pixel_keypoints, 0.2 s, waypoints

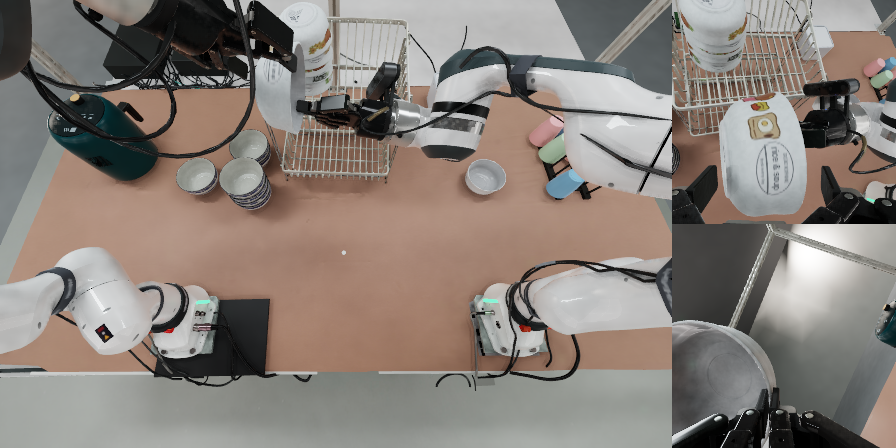R -66 -232 518, -98 -10 -18, -17 -6 98, 6. L -98 -230 389, 43 -6 90, 90 15 -42, 89. Camera 936, -2 -36 -93

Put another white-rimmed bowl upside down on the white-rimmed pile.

R525342500467324506467329494 L364202530466270518408280522
